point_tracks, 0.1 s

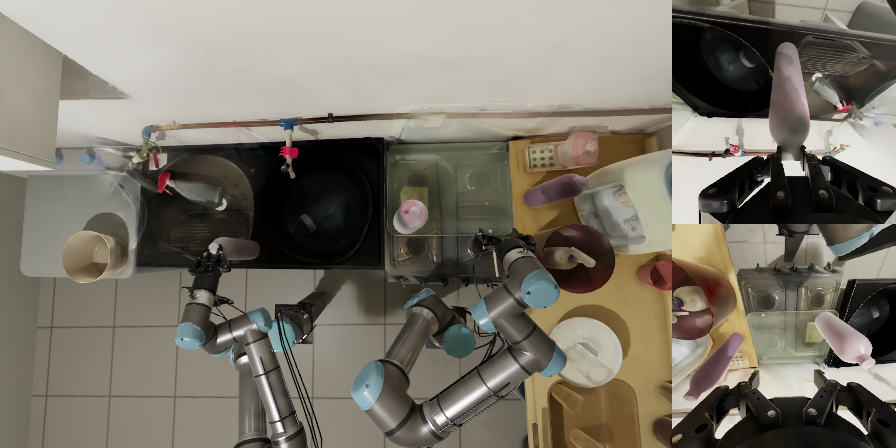R 470 21 1059, 9 -41 91, -100 0 10, 88. L -398 84 1191, 0 -76 65, -99 10 13, 30. Camera 1531, -9 -8 -99
0: (510.8, 250.7, 0.950)
1: (515.6, 231.2, 1.054)
2: (477.5, 231.0, 1.064)
10: (206.5, 280.8, 1.113)
11: (208.1, 250.2, 1.195)
12: (222.3, 248.8, 1.188)

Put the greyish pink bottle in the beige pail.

10: (205.8, 281.2, 1.108)
11: (211.4, 249.8, 1.186)
12: (217.2, 249.2, 1.184)
